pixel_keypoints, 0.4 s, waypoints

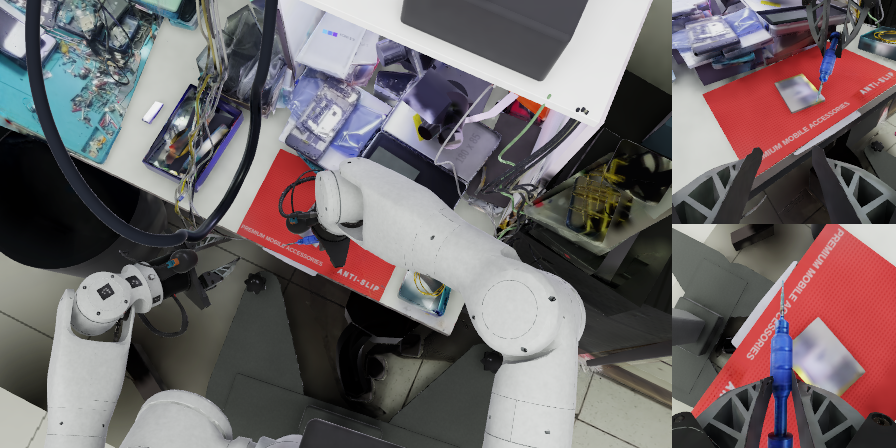R -28 24 1213, -20 26 94, -17 -96 23, 16. L -188 45 1202, 70 -31 64, 51 85 -13, 42. Camera 1261, 0 -24 -97

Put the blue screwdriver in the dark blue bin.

R480490496473527498470511495 L375545503442551492433507495
